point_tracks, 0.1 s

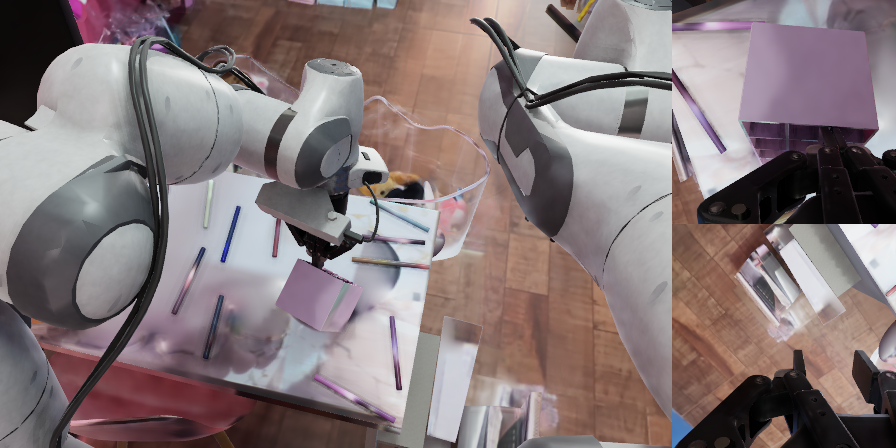R 281 -1 820, 0 60 80, -60 -64 48, 40. L -30 63 996, -8 77 63, -86 -38 35, 2. Camera 969, 0 -62 -79
0: (572.9, 162.6, 0.724)
1: (562.8, 237.6, 0.806)
2: (528.4, 208.9, 0.834)
10: (322.6, 204.8, 0.920)
11: (312.1, 260.2, 0.999)
12: (323.6, 265.7, 0.992)

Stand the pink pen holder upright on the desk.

0: (558.9, 144.4, 0.764)
1: (540.2, 221.5, 0.841)
2: (515.3, 195.5, 0.869)
10: (317.8, 206.8, 0.902)
11: (310.4, 257.0, 0.992)
12: (319.7, 263.3, 0.983)
